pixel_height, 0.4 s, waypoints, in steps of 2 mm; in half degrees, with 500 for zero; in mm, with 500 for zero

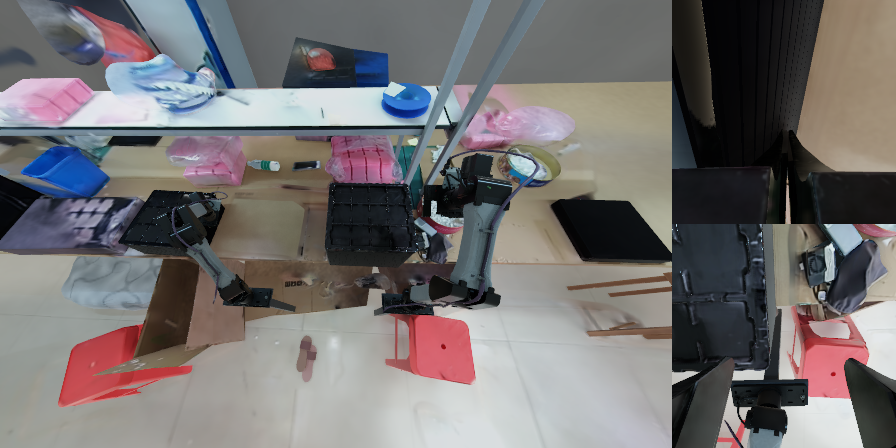R 334 581 339, 4 89 46, 100 -1 -7, 87. L -740 919 485, -45 86 24, 89 45 3, 0. Camera 1740, -3 88 46, 100 4 0

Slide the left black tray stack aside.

L196223425502498509500
